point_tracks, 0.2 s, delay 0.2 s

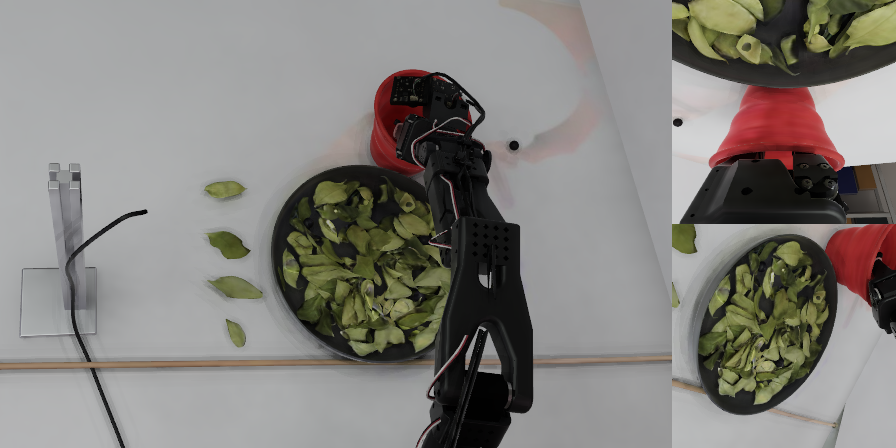R 85 -102 858, -12 -25 96, -94 -29 -20, 18. Camera 753, 27 -40 -87
0: (437.5, 150.5, 0.743)
1: (425.8, 139.5, 0.862)
2: (395.4, 129.2, 0.855)

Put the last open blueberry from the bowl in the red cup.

0: (439.0, 150.9, 0.744)
1: (428.7, 138.9, 0.863)
2: (396.7, 128.2, 0.855)
